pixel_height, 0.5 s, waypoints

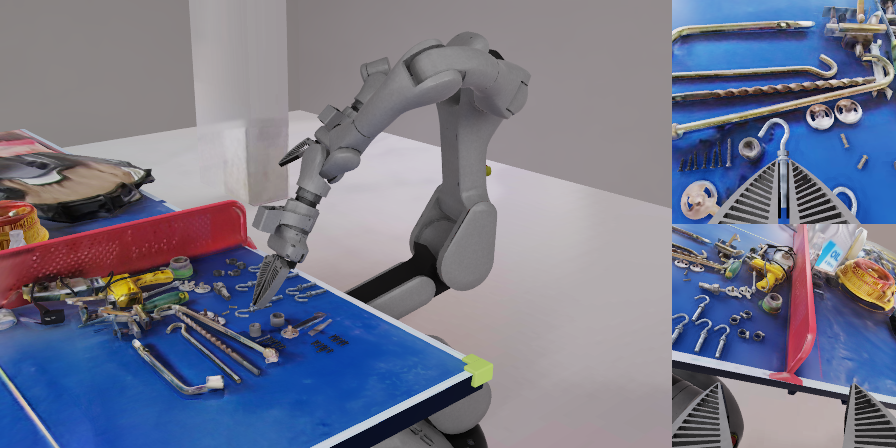R -110 599 2028, -69 66 -29, -62 -34 70, 119. L -168 741 1532, -42 87 -27, -54 0 84, 7. Camera 795, 0 34 94, 100 0 0

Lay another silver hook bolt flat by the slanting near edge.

L262278061499489500493
